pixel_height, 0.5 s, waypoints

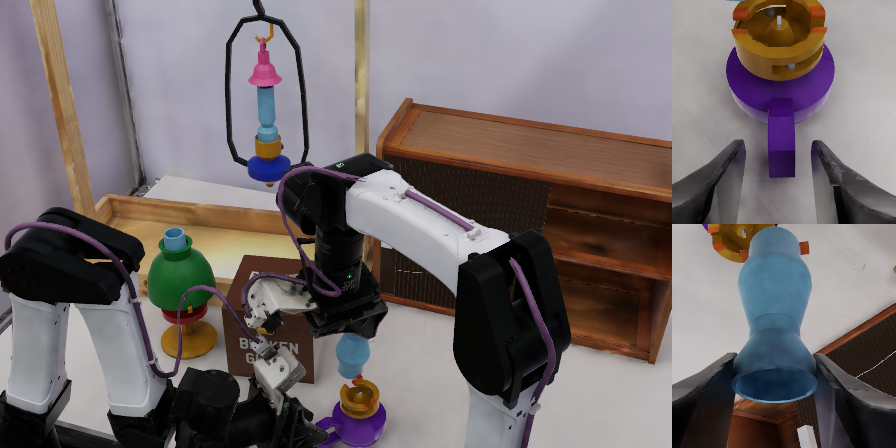R 25 677 785, -6 99 16, -44 -17 88, 43. L -35 826 741, 83 22 52, 53 0 -85, 37. Camera 884, 0 55 83, 100 0 0

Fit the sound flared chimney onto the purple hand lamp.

R361329199487499492479 L313424058500500500499
